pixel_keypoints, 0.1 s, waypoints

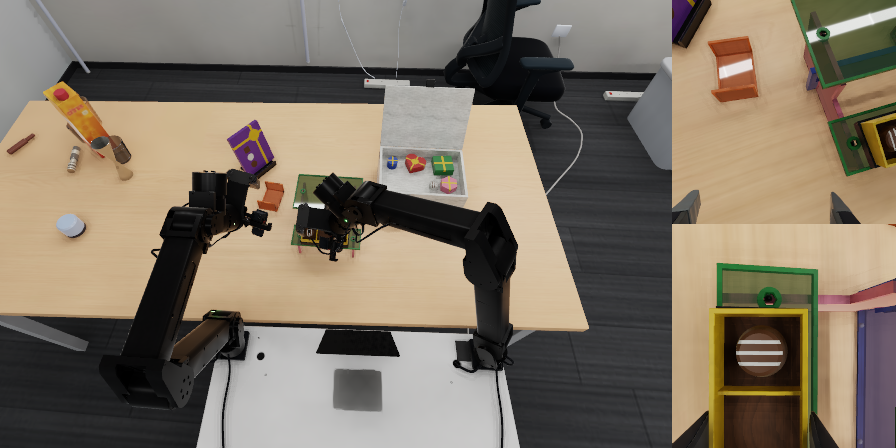R -29 24 932, -38 27 88, 9 -94 33, 44. L -200 -26 853, 25 -13 96, 93 31 -20, 60. Camera 905, -2 -51 -86

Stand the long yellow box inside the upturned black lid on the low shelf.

R508491506488528502490500502 L388492500432492499400475501
